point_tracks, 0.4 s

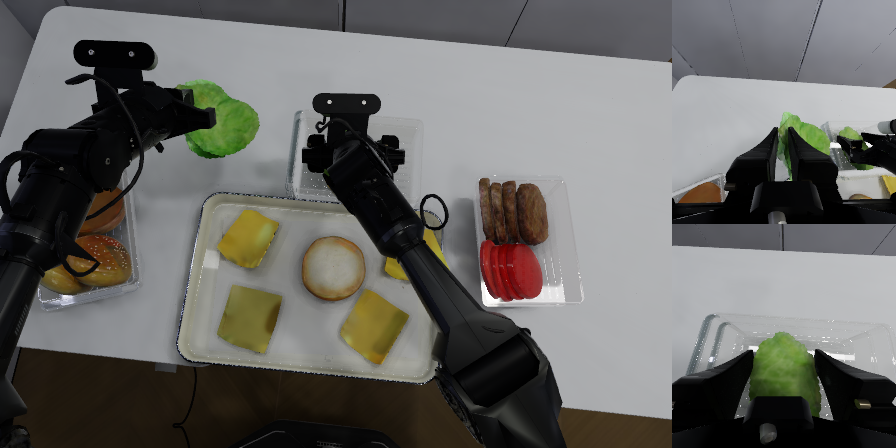R 24 -118 793, 0 -29 96, 100 1 1, 80. L -201 -162 660, 16 -47 87, 99 9 -14, 13. Camera 759, 1 -33 -95
0: (354.6, 160.9, 0.678)
1: (319.4, 147.4, 0.793)
2: (383.7, 148.3, 0.794)
10: (132.3, 126.4, 0.556)
11: (191.9, 98.9, 0.658)
12: (167.9, 97.5, 0.662)

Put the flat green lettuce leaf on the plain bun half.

0: (355.7, 156.3, 0.661)
1: (319.8, 140.6, 0.775)
2: (383.9, 141.7, 0.776)
10: (132.3, 126.3, 0.556)
11: (189.9, 98.8, 0.658)
12: (169.7, 97.6, 0.662)
